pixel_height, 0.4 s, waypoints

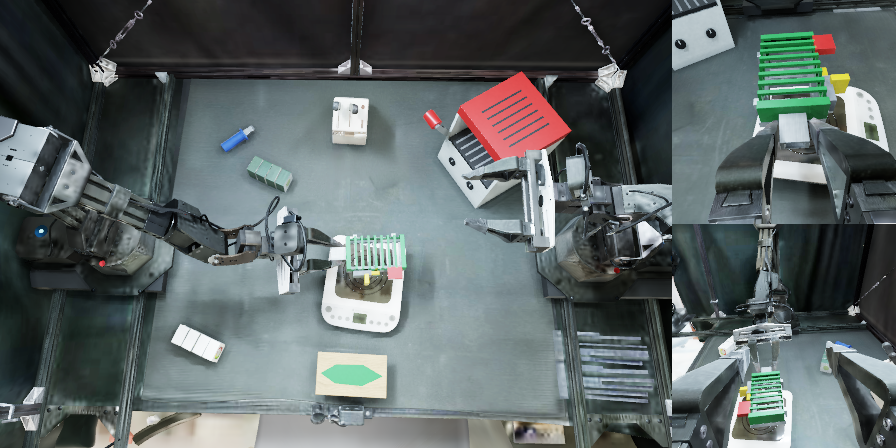R 197 677 253, -100 -2 5, 4 1 100, 63. L -3 870 218, 91 40 5, 4 2 -100, 24. Camera 990, 0 95 30, 100 0 0

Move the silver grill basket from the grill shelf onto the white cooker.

R470199312500500500500 L329262112500505500476
